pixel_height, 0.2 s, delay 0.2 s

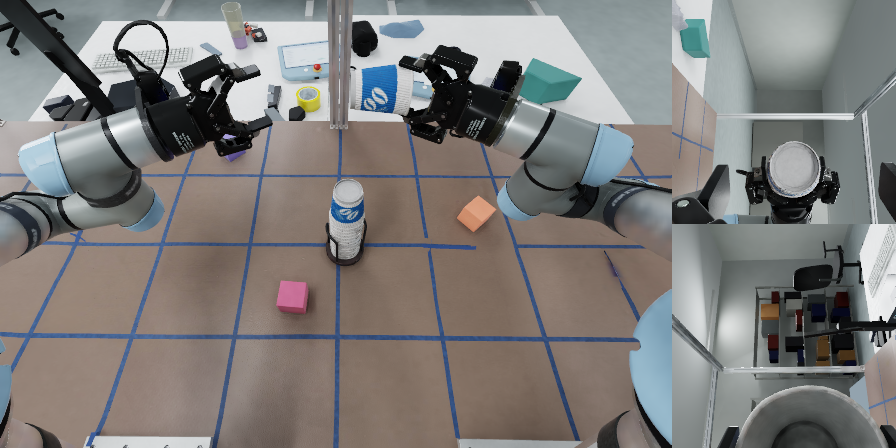R 100 306 434, -86 0 50, 0 100 -1, 80. L -112 306 407, 87 0 50, 0 -100 0, 88. Camera 734, 0 87 49, 100 0 0

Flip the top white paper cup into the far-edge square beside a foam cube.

R401076421501508496499 L265096428500500500500
